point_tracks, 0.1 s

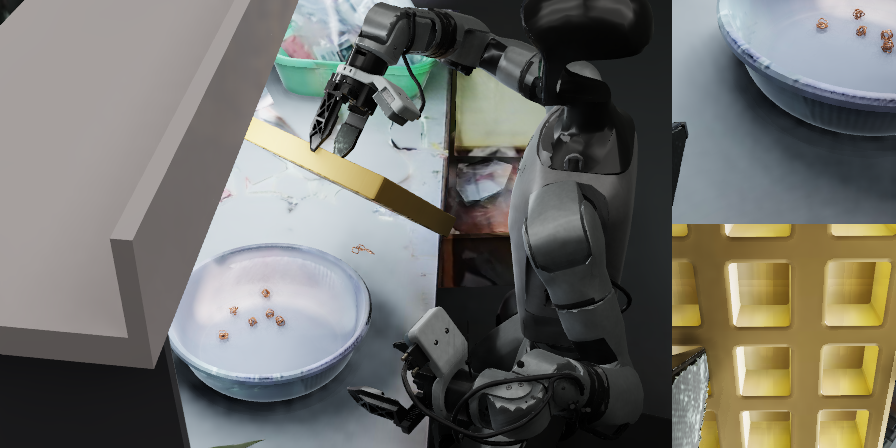R -11 -95 1190, -42 91 2, -46 -19 -86, 54. L 49 161 1043, -75 -14 65, 62 -49 61, 82. Camera 917, 0 -80 -60
0: (367.2, 62.7, 1.187)
1: (340.7, 156.5, 1.222)
2: (313.1, 141.3, 1.158)
10: (471.3, 396.7, 0.965)
11: (406.2, 343.0, 1.074)
12: (352.1, 396.9, 1.012)

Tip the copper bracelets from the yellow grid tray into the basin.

0: (374.2, 71.1, 1.227)
1: (354.1, 160.4, 1.257)
2: (343.6, 158.8, 1.228)
10: (471.3, 396.6, 0.965)
11: (406.2, 342.9, 1.074)
12: (352.1, 396.8, 1.011)
